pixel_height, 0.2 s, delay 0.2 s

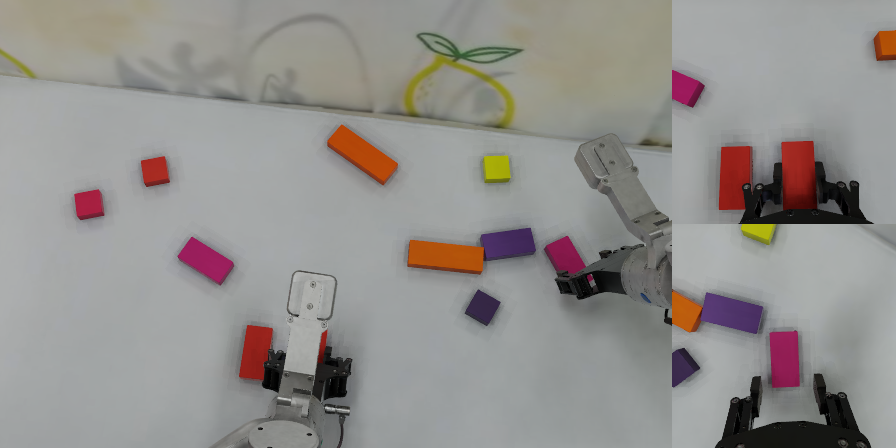R 284 970 291, -15 93 33, 90 -1 43, 48. L -28 990 195, 7 81 58, 99 0 -12, 29. Camera 1023, 0 94 33, 100 0 0

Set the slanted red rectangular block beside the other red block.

R574265019500500500499 L309362017499500501514
